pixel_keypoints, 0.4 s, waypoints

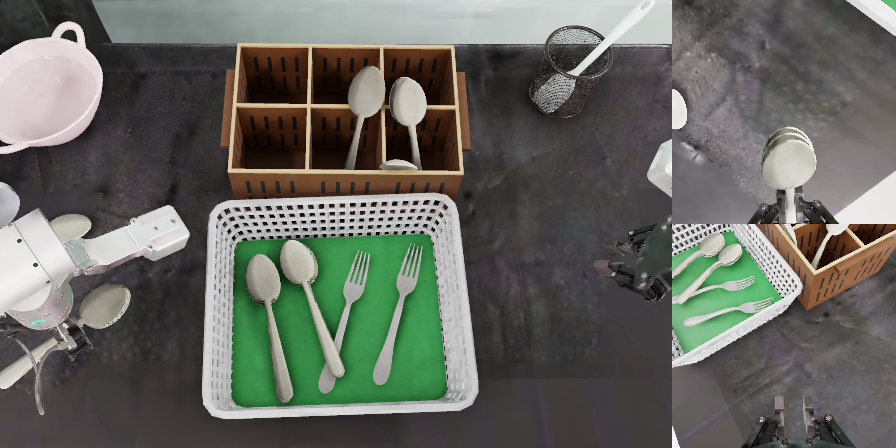R 294 36 762, -56 3 83, 49 -79 36, 18. L -299 119 813, -14 33 93, 59 78 -19, 8. Camera 873, -1 -41 -91

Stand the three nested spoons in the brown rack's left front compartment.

R876552500769575499783527501 L260494419303507445288491438
